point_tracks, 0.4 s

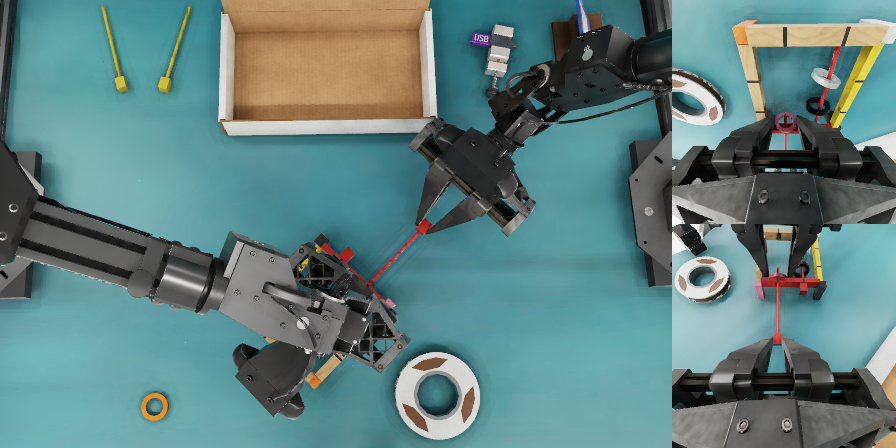R 113 -4 736, -53 67 52, -71 -68 15, 11. L 22 88 722, 17 3 98, -72 -68 15, 31. Camera 766, 0 -21 -98
0: (496.3, 147.7, 0.673)
1: (439.2, 229.4, 0.733)
2: (420.2, 211.8, 0.738)
10: (337.2, 309.0, 0.604)
11: (339.5, 283.5, 0.726)
12: (370.2, 313.5, 0.718)

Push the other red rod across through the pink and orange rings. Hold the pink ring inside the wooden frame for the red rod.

0: (486.1, 157.2, 0.674)
1: (426.6, 235.0, 0.735)
2: (414.5, 223.7, 0.738)
10: (337.1, 309.1, 0.604)
11: (348.8, 292.5, 0.724)
12: (360.9, 304.3, 0.721)
